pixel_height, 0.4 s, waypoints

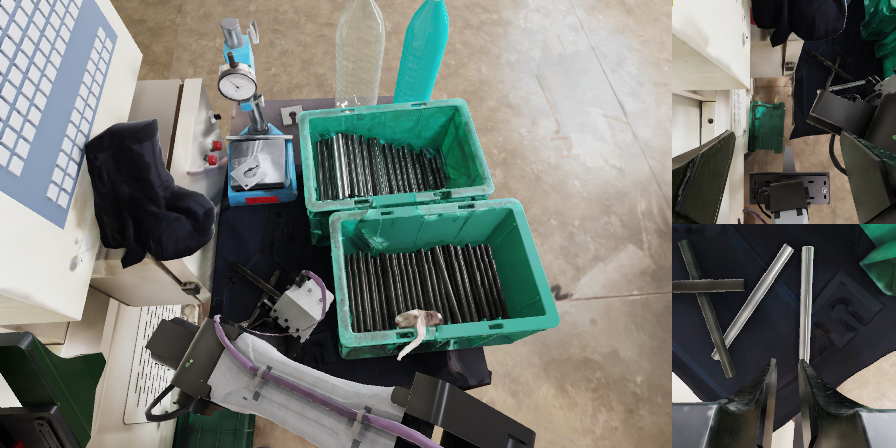R -90 645 101, 27 84 47, 77 10 -63, 18. L -246 337 35, -4 59 81, 100 0 4, 87. Camera 706, 0 90 44, 100 0 0

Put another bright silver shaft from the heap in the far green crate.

R286344048502500492499 L035365369500500500501
